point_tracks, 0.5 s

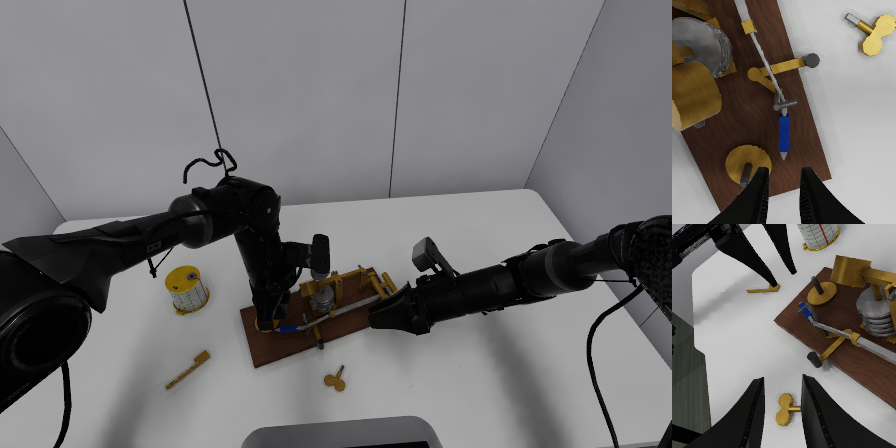R 64 140 593, -90 31 31, 25 -21 95, 19. L -92 135 628, 8 73 67, 2 68 -74, 16. Camera 635, -1 -73 -69
0: (456.1, 295.6, 0.556)
1: (376.0, 320.7, 0.575)
2: (379.8, 309.9, 0.611)
10: (264.3, 257.4, 0.547)
11: (278.2, 316.9, 0.615)
12: (280.1, 298.3, 0.641)

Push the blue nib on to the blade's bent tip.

0: (456.0, 295.5, 0.556)
1: (376.0, 320.7, 0.575)
2: (379.8, 310.0, 0.611)
10: (260.1, 262.4, 0.554)
11: (274.0, 316.0, 0.628)
12: (275.0, 305.7, 0.643)
